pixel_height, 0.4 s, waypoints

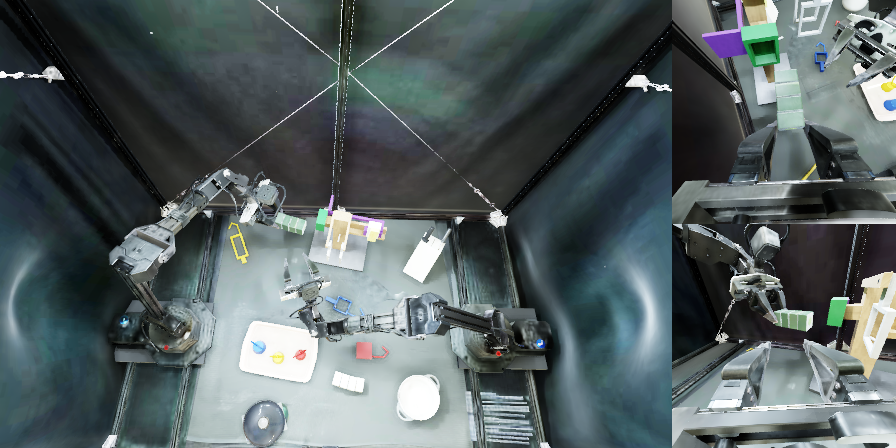R -91 1068 400, -33 -12 94, 94 6 34, 48. L -148 1059 525, 64 73 -25, -35 -1 -94, 37. Camera 1227, 3 90 44, 100 -3 0

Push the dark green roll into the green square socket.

R295259159500500500499 L280212188501483497498
